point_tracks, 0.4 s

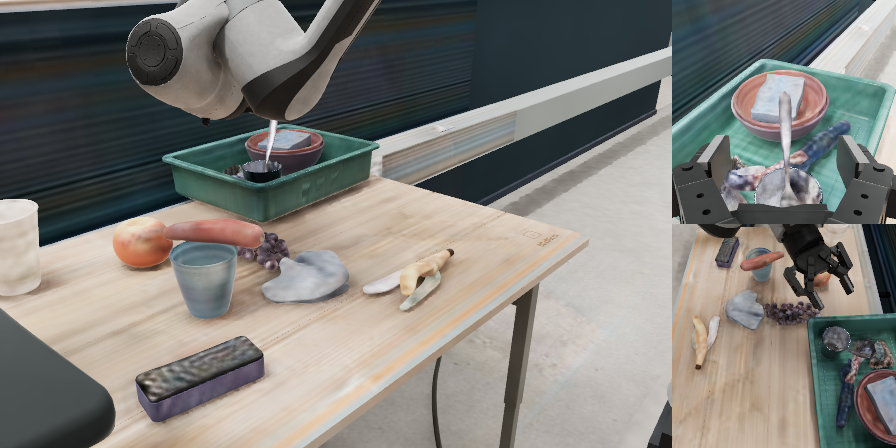R -136 -183 966, 17 -1 99, 98 12 -17, 64. Camera 409, 0 -92 -40
0: (222.9, 92.2, 0.848)
1: (224.1, 104.9, 0.973)
2: (275.5, 109.9, 0.959)

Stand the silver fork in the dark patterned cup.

0: (228.4, 72.3, 0.816)
1: (224.1, 91.1, 0.943)
2: (289.9, 95.3, 0.924)
